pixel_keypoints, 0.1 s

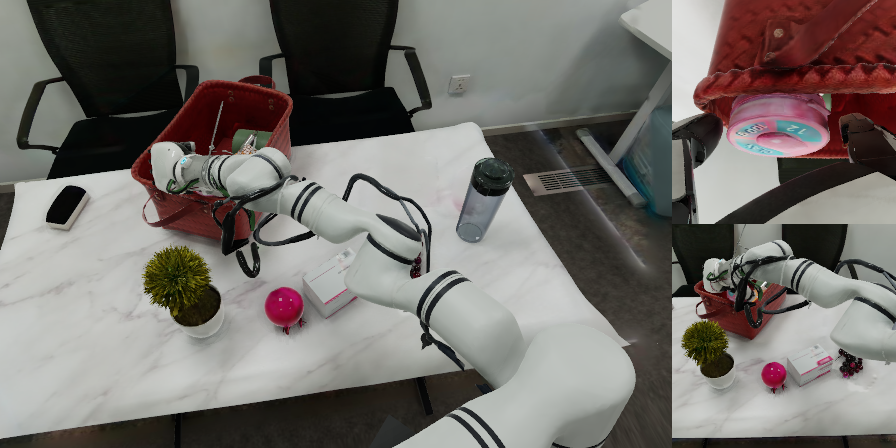R -255 -96 920, 32 -16 93, -92 -30 26, 88, tips 47 31 151, 47 147 164, 17 89 88, 0 92 82, -18 95 79. Camera 849, 0 -61 -79

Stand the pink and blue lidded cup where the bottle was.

R336436499399441499351419500t500501500i500500500
